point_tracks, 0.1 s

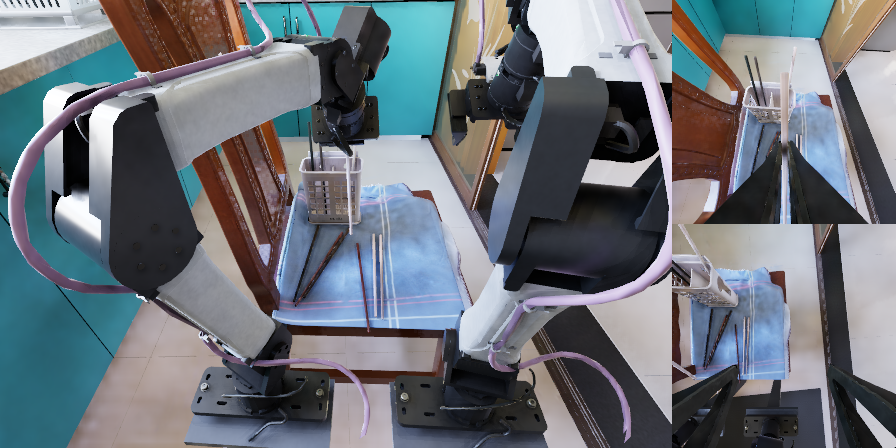R 236 -135 535, 7 39 92, 100 0 -8, 90. L 19 -158 609, 6 2 100, 100 -5 -6, 5. Camera 556, -4 -79 -62
0: (519.7, 77.5, 0.425)
1: (451.3, 138.1, 0.539)
2: (523.8, 136.7, 0.531)
10: (344.0, 111.5, 0.490)
11: (353.6, 134.5, 0.609)
12: (339.4, 135.4, 0.610)

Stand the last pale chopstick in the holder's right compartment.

0: (519.6, 77.5, 0.424)
1: (451.3, 138.1, 0.539)
2: (523.7, 136.7, 0.531)
10: (340.7, 84.2, 0.486)
11: (349.5, 97.1, 0.603)
12: (338.1, 97.2, 0.604)
